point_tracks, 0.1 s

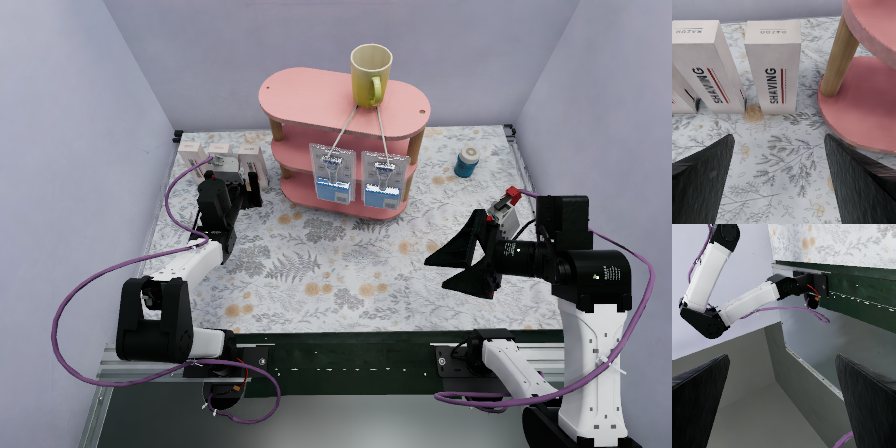R 184 80 649, -78 -3 62, 50 55 67, 85. L -245 -107 984, 6 -72 69, 100 4 -4, 73. Camera 949, -2 -51 -86
0: (516.3, 278.4, 0.575)
1: (431.6, 255.0, 0.614)
2: (450.7, 283.4, 0.684)
10: (231.3, 215.5, 0.901)
11: (260.4, 184.2, 0.982)
12: (225.6, 182.7, 0.986)

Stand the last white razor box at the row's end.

0: (516.3, 278.5, 0.575)
1: (431.6, 255.0, 0.614)
2: (450.7, 283.4, 0.684)
10: (230.8, 217.7, 0.900)
11: (260.2, 186.6, 0.981)
12: (225.1, 185.2, 0.986)
